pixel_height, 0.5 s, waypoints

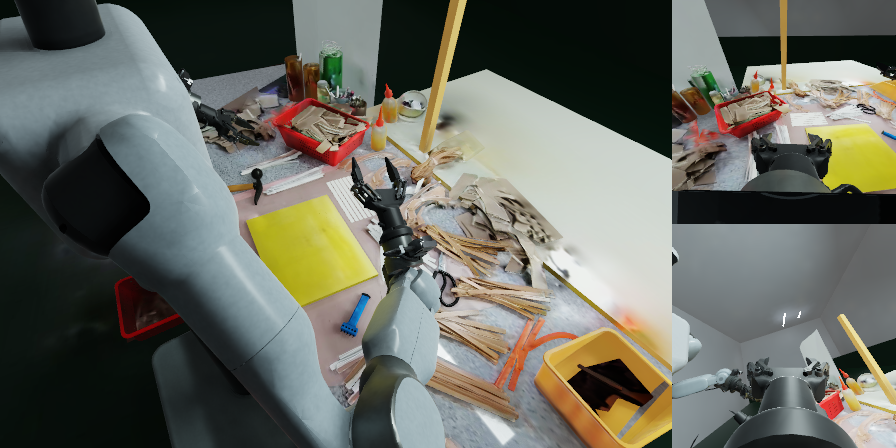R 76 468 617, -27 -41 87, 86 31 41, 89. L -238 572 867, 77 60 23, 30 -2 -95, 89. Camera 791, 0 74 67, 100 0 0

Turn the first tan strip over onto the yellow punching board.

R370163303512515526500
